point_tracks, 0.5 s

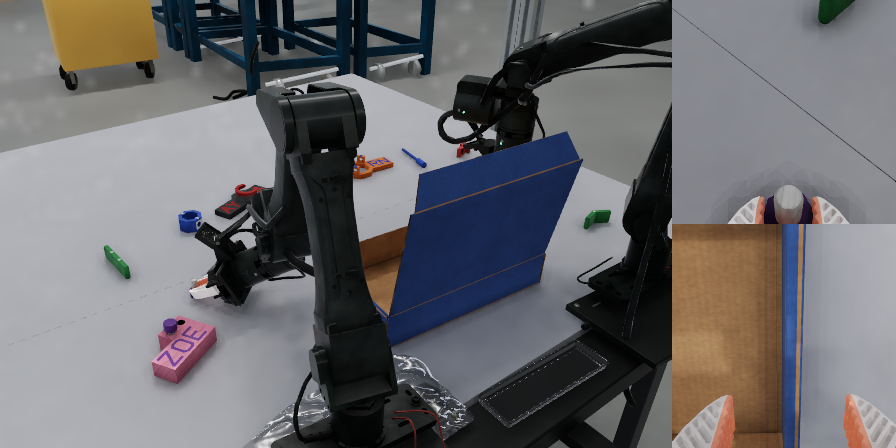R 291 -36 1062, 1 85 53, 85 -28 44, 45. L -226 107 1015, -85 35 39, 18 -50 85, 19. Camera 625, 0 -86 -51
0: (513.7, 139.8, 0.999)
1: (489.8, 208.6, 1.048)
2: (517.0, 198.6, 1.077)
10: (257.7, 264.6, 0.968)
11: (204.1, 281.4, 1.031)
12: (195.4, 295.4, 0.998)

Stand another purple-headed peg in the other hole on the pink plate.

0: (513.7, 139.8, 0.999)
1: (489.6, 208.6, 1.048)
2: (517.1, 198.5, 1.077)
10: (256.9, 252.1, 0.957)
11: (201.1, 271.9, 1.015)
12: (195.1, 281.2, 0.992)
